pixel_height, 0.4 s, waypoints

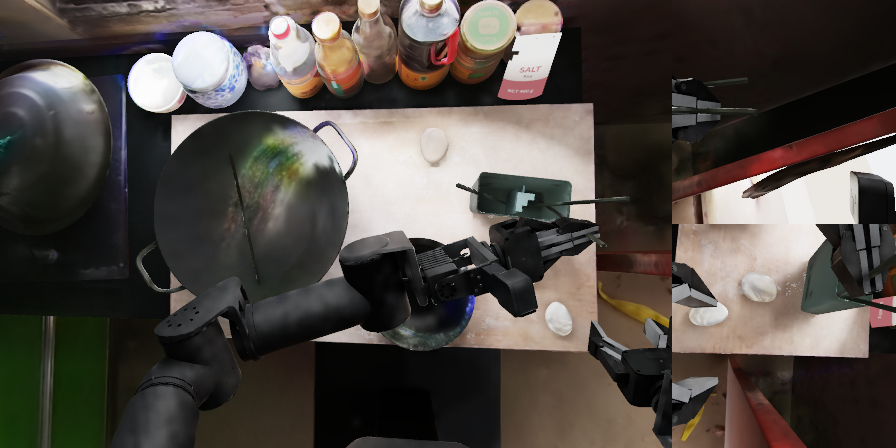R 321 729 -121, -4 88 47, 100 0 8, 68. L 252 673 21, 95 8 29, 25 36 -90, 5. Camera 871, -14 99 5, 99 14 0

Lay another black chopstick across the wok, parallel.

R621329143500500500499 L587233209500500500495
